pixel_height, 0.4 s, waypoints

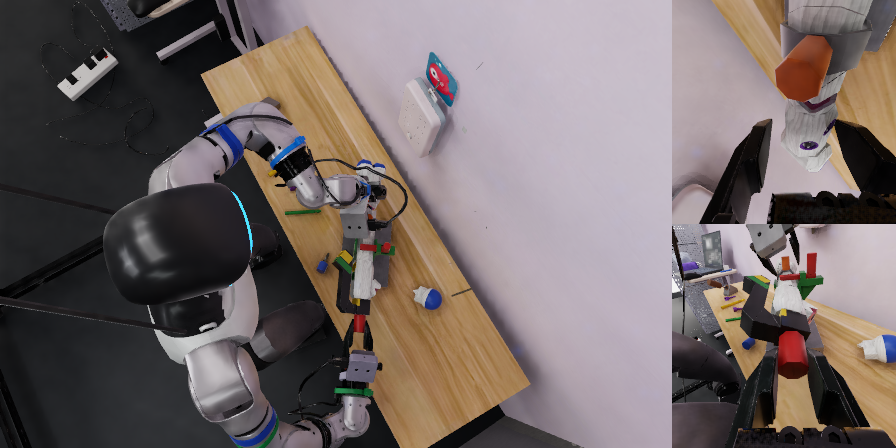R 46 968 66, 8 17 98, 99 8 -9, 22. L 71 943 332, 38 88 29, -92 37 12, 54. Camera 1067, 0 96 27, 100 0 0

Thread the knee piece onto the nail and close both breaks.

R359327098499500500478 L370187114494499500499
